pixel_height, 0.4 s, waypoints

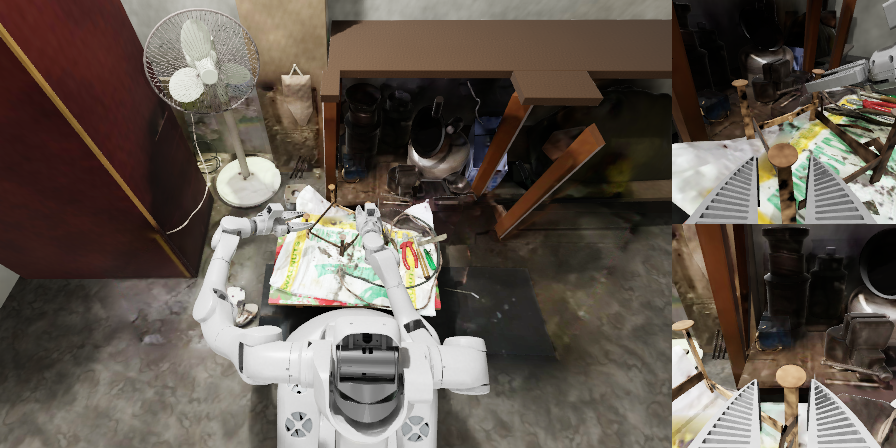R 106 1202 908, -1 46 89, 100 0 1, 53. L -143 1200 851, 77 46 44, 51 -1 -86, 53. Camera 1323, -2 82 57, 100 2 0

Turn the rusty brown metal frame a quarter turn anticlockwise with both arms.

R367206113501500500486 L310219114502501500486
